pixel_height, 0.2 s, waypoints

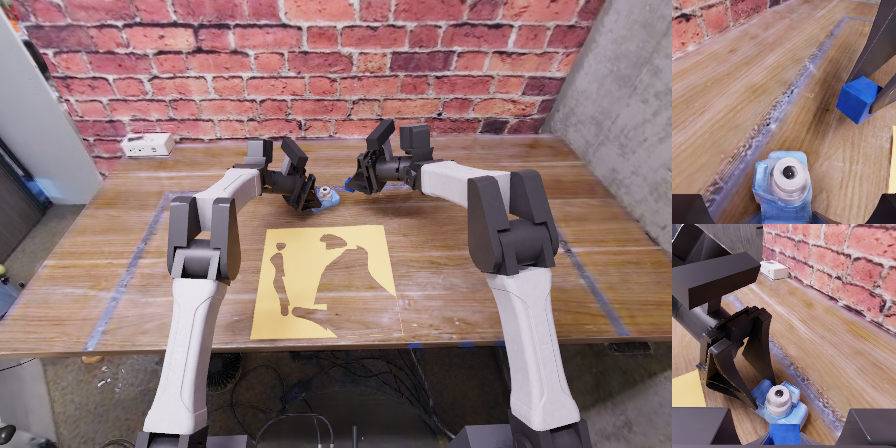R 33 545 675, -84 31 45, 48 1 88, 21. L -72 616 694, 78 46 42, 48 -2 -88, 41. Camera 641, -1 71 70, 100 2 0

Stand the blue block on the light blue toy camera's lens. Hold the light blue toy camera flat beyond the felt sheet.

R353184096500500500479 L314200026501500500459
